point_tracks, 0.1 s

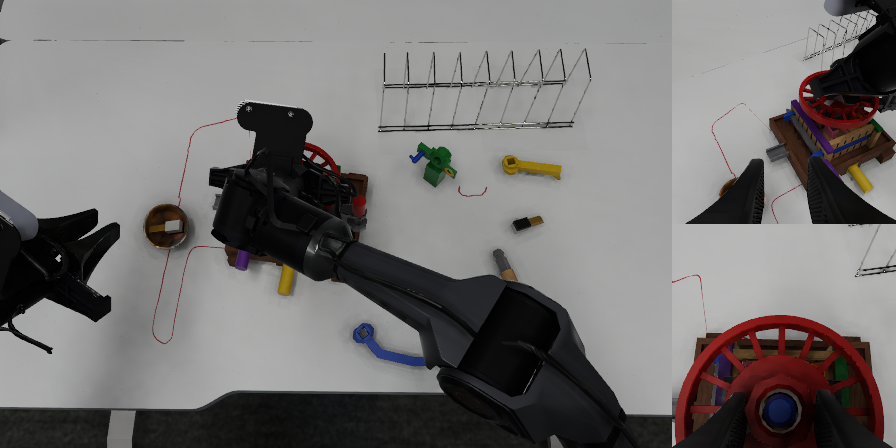R -56 -60 807, 10 -21 97, 99 14 -8, 36. L -246 4 663, 51 -47 72, 82 52 -25, 23. Camera 853, -1 -42 -91
0: (271.7, 191.8, 0.690)
1: (269.0, 173.2, 0.809)
2: (313.2, 179.2, 0.805)
10: (-6.7, 291.5, 0.577)
11: (112.8, 238.9, 0.658)
12: (82.6, 217.5, 0.668)

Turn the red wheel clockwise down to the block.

0: (271.4, 191.8, 0.690)
1: (255.7, 171.4, 0.810)
2: (326.2, 180.8, 0.804)
10: (-7.0, 291.4, 0.577)
11: (112.7, 238.9, 0.658)
12: (82.2, 217.3, 0.668)
